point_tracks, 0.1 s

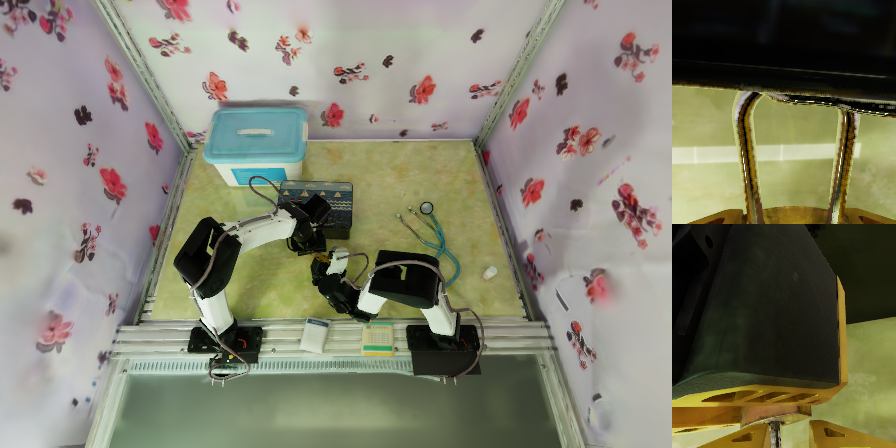R -52 106 987, -41 -62 68, 85 2 53, 10. L -66 84 1001, 18 41 89, 98 -17 -12, 29. Camera 950, 0 -50 -87
0: (334.7, 286.7, 0.906)
1: (314.9, 258.1, 0.979)
2: (323.4, 257.8, 0.995)
10: (305.0, 236.2, 0.894)
11: (322.7, 249.3, 0.998)
12: (307.6, 251.8, 1.004)

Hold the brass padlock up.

0: (329.8, 288.0, 0.900)
1: (314.9, 257.0, 0.977)
2: (323.9, 256.3, 0.987)
10: (308.6, 235.6, 0.894)
11: (321.6, 249.7, 1.000)
12: (310.3, 251.5, 1.002)
